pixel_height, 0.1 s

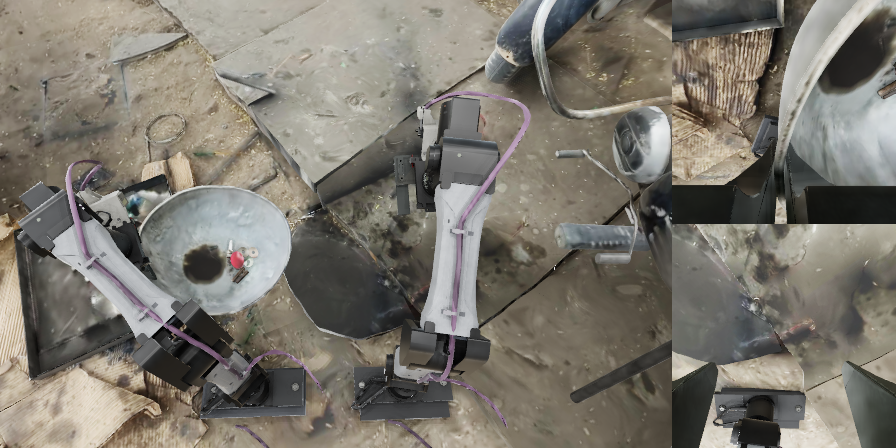R 157 657 389, -2 90 43, 100 0 5, 87. L -372 713 284, 3 96 27, 91 -14 39, 3. Camera 954, -2 88 48, 100 2 0

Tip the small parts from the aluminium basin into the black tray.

R428207297 L128279239495495506497
